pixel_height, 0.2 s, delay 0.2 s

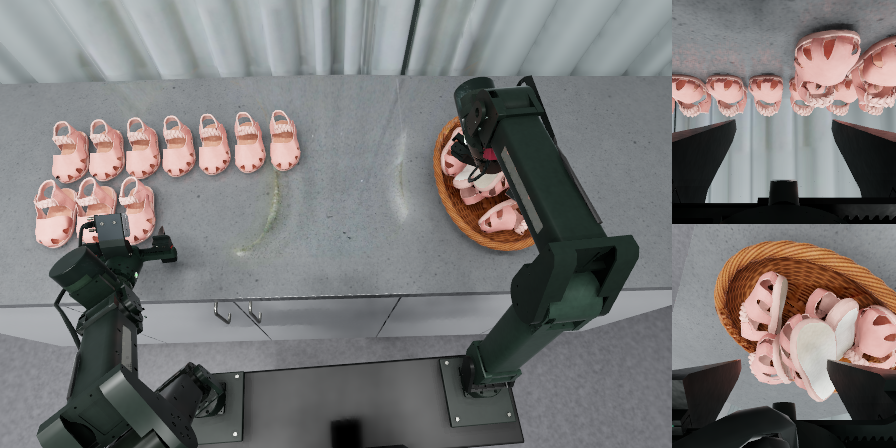R 309 645 393, 46 88 14, -60 19 78, 82. L -387 720 306, -12 50 86, -99 -1 -13, 83. Camera 823, 0 91 41, 100 0 0

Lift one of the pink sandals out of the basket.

R486162175485480469501 L140234103500500500501
